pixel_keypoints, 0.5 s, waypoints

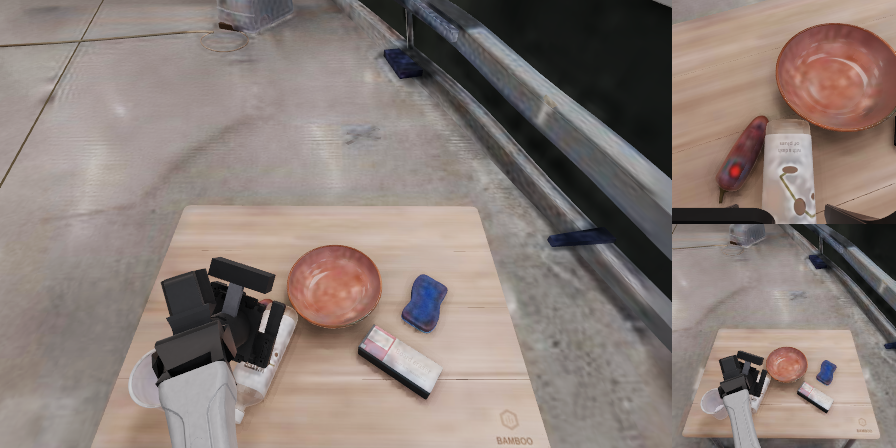R -150 198 648, 19 1 98, 94 27 -18, 74. Camera 741, -1 -66 -75

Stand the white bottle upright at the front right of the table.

R384716539396672533442698527
